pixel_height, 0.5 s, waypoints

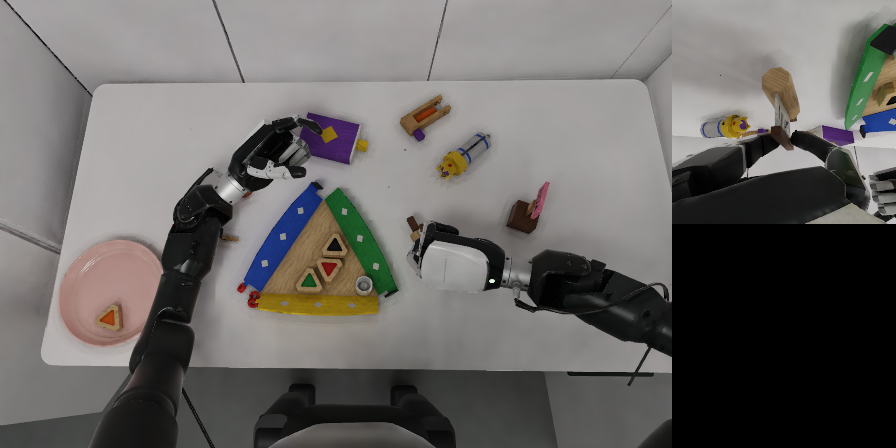R 133 760 226, -15 66 73, -98 1 -21, 9, tips -10 138 167, -7 170 165, -14 119 104, -35 126 109, -55 129 107. L -65 648 336, 81 -44 -39, 36 -15 92, 57, tips 4 111 177, 2 191 172, 10 120 106, 31 124 110, 49 127 105. Camera 849, -3 95 32, 100 3 0

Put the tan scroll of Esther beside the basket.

R425243077500499500491t500499500 L307150201500500500506t500500500i500500500
